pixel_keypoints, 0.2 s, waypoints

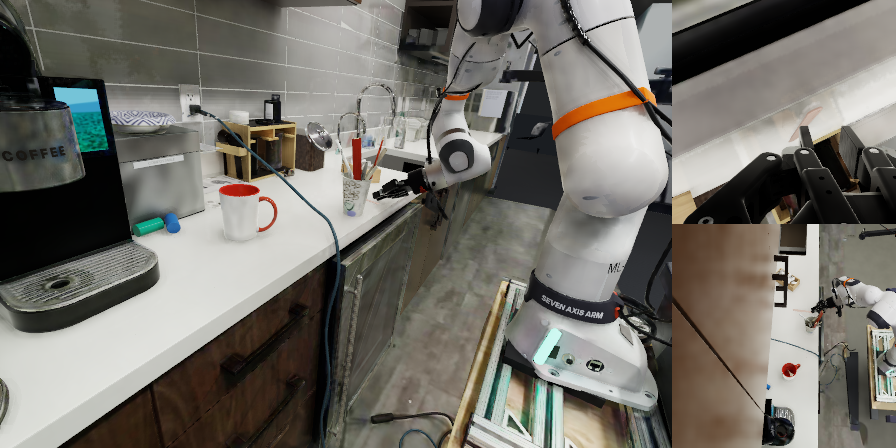R 139 -92 1071, -86 29 42, -47 -13 -87, 26. Camera 554, 9 -91 -40

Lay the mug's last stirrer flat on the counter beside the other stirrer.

R576438498544458494540454502
